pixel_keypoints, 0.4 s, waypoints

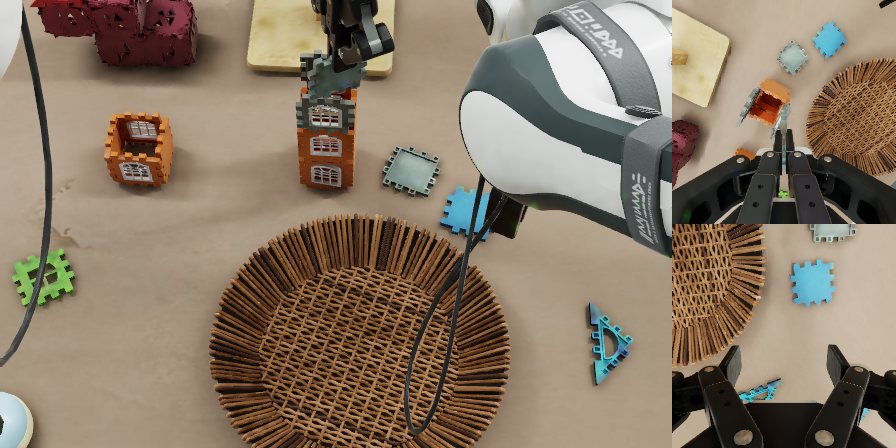R 162 -24 877, 0 51 86, 45 -77 45, 72. L 5 -143 842, -1 48 88, 40 80 -43, 6. Camera 867, 0 -51 -86

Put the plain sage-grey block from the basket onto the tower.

R706339500662523499702400501 L547101509548221512526213501
